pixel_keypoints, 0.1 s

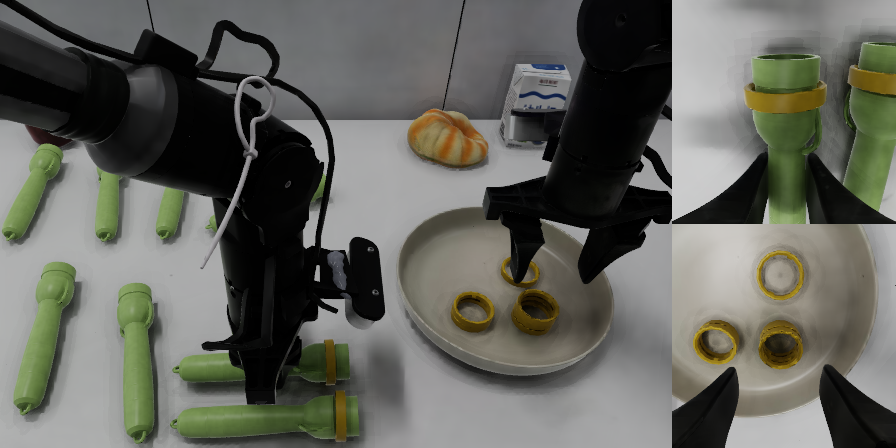R 193 36 474, 0 75 66, 100 3 -3, 52. L -56 122 466, -4 74 67, 4 67 -74, 21. Camera 429, 1 -73 -68

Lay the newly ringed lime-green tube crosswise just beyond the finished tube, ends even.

R760391500678558500755562500 L430569500436729511438689490
